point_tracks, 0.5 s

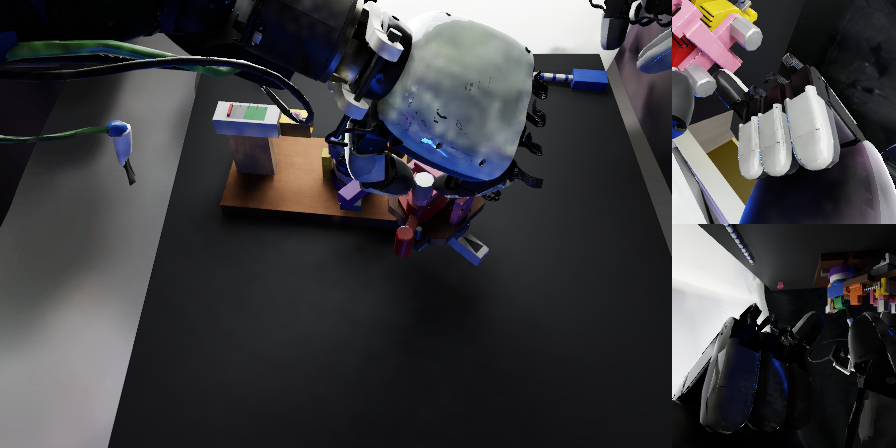R 254 -151 483, -78 63 7, 46 64 -61, 22, tips 40 96 67, 43 48 72, 23 74 4, 38 72 -10, 49 71 -26. L 69 -32 443, -3 74 67, 99 12 -9, 15, tips 34 -93 72, 34 -50 74, 17 -76 7, 31 -76 -4, 42 -80 -24. Camera 463, -3 -56 -83
0: (745.7, -43.3, 0.474)
1: (611.9, 37.8, 0.495)
2: (650.1, 59.7, 0.470)
3: (0.040, 0.096, 0.067)
4: (0.043, 0.048, 0.072)
5: (0.023, 0.074, 0.004)
6: (0.038, 0.072, -0.010)
7: (0.049, 0.071, -0.026)
10: (447.9, 38.1, 0.363)
11: (445.4, 186.5, 0.442)
12: (401.5, 181.6, 0.445)
13: (0.034, -0.093, 0.072)
14: (0.034, -0.050, 0.074)
15: (0.017, -0.076, 0.007)
16: (0.031, -0.076, -0.004)
17: (0.042, -0.080, -0.024)

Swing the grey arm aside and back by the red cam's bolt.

0: (745.9, -43.3, 0.474)
1: (610.4, 36.9, 0.497)
2: (652.0, 60.8, 0.469)
3: (0.040, 0.095, 0.067)
4: (0.043, 0.049, 0.071)
5: (0.023, 0.074, 0.005)
10: (423.5, 47.7, 0.358)
11: (412.6, 195.8, 0.437)
12: (387.4, 191.3, 0.440)
